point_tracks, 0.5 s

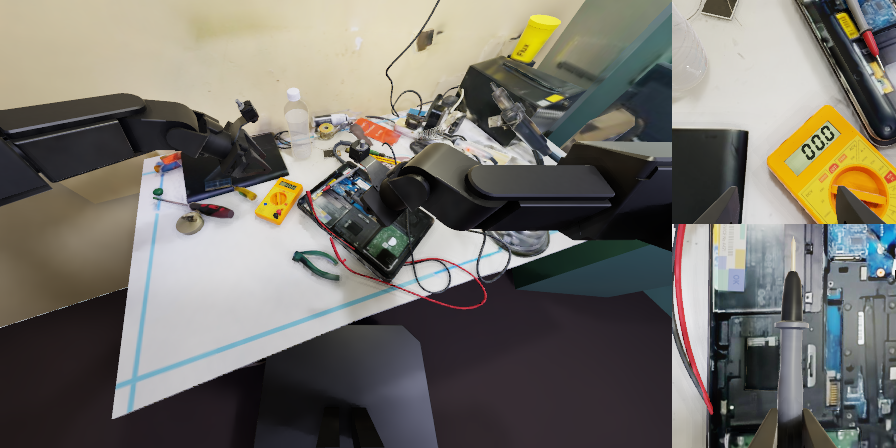R 70 -33 437, -30 19 93, 70 -62 35, 10. L -174 -147 510, 60 14 79, 41 80 -45, 45. Base. Camera 470, -1 -50 -86
0: (405.6, 187.4, 0.325)
1: (365.1, 212.2, 0.431)
2: (374.7, 203.4, 0.442)
10: (209.6, 139.9, 0.415)
11: (266.7, 172.0, 0.495)
12: (259.7, 153.7, 0.524)
base: (0.000, 0.000, 0.000)

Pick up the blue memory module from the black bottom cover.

0: (396.4, 192.2, 0.349)
1: (361.6, 213.1, 0.457)
2: (367.6, 207.5, 0.464)
10: (181.4, 141.5, 0.419)
11: (242.0, 175.0, 0.496)
12: (239.3, 155.1, 0.525)
base: (0.000, 0.000, 0.001)
